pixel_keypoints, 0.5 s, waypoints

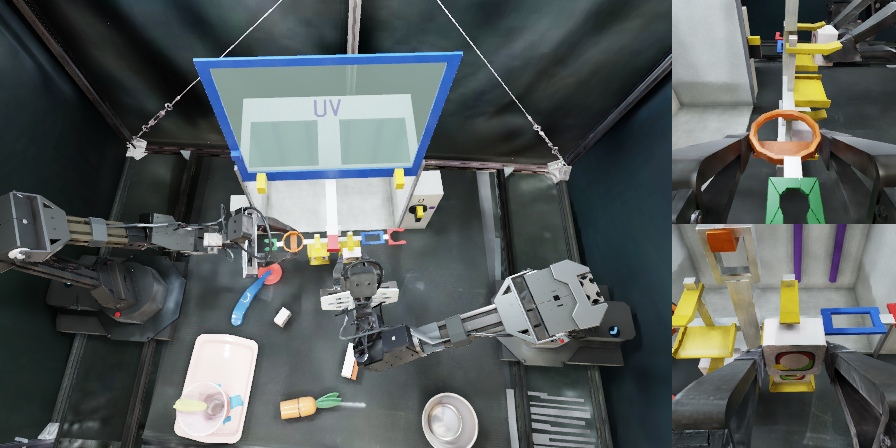R 34 71 858, -11 -76 64, 99 -10 5, 36. L -94 41 896, 96 4 28, 7 93 -36, 45. Camera 1000, 1 -39 -92

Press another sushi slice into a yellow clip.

R522604512511531512520530509 L403527497459537504459524485
